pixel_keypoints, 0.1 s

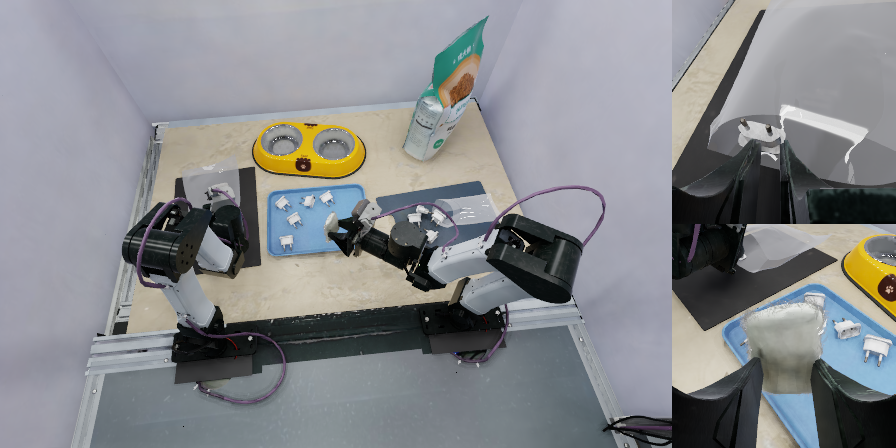R -5 11 848, -86 -43 28, 51 -76 40, 34. L -360 -22 985, -59 -56 57, 79 -27 55, 12. Camera 889, -2 -49 -87

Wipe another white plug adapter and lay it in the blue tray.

R542540500496512508500502492 L390519506377481501368485506
